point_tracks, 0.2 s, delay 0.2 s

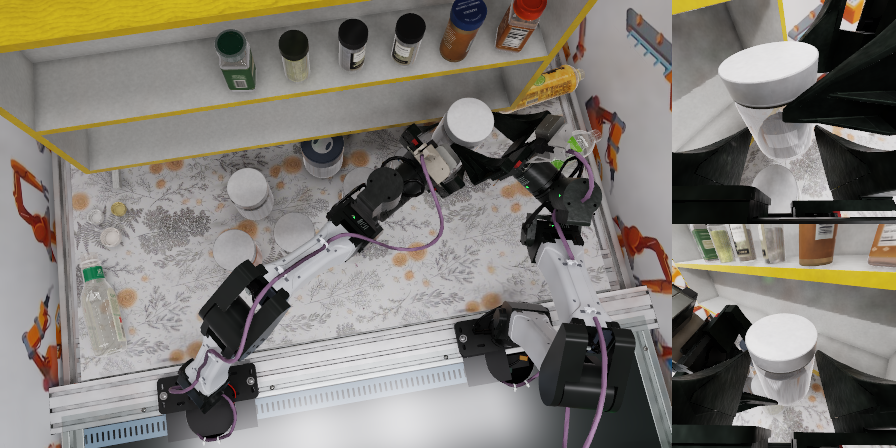R 236 -159 913, -73 -68 -4, 65 -71 27, 82. L 207 -145 967, 77 -64 10, 64 77 -2, 82. Camera 1130, 0 -22 -98
0: (524.2, 179.1, 0.918)
1: (456.4, 151.3, 0.899)
2: (491.0, 111.5, 0.926)
10: (400.5, 185.7, 0.954)
11: (468.6, 165.8, 0.966)
12: (432.2, 122.5, 0.968)

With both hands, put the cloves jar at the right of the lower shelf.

0: (524.4, 180.3, 0.916)
1: (459.1, 149.7, 0.900)
2: (488.0, 115.9, 0.922)
10: (400.9, 186.1, 0.953)
11: (466.8, 163.2, 0.963)
12: (436.3, 126.5, 0.965)
